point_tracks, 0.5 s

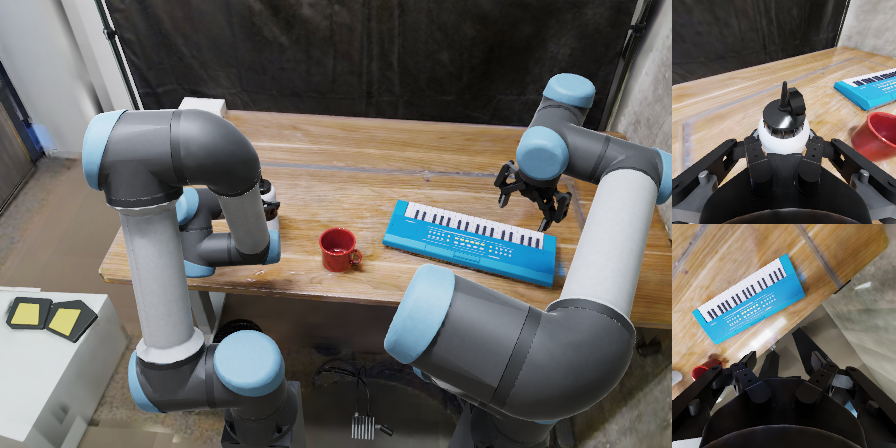R 378 -17 1067, -1 70 72, 68 53 -50, 85. L -180 -63 1356, 53 -9 84, 77 47 -43, 57. Camera 1060, 0 -68 -73
0: (540.4, 169.7, 0.980)
1: (501.2, 202.2, 1.093)
2: (545.9, 229.4, 1.040)
10: (233.6, 202.0, 1.255)
11: (276.8, 206.4, 1.340)
12: (255.4, 192.8, 1.373)

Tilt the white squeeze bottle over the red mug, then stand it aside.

0: (540.3, 169.8, 0.980)
1: (501.1, 202.2, 1.093)
2: (545.9, 229.5, 1.040)
10: (233.1, 196.3, 1.240)
11: (271.2, 197.4, 1.333)
12: (260.7, 190.9, 1.349)
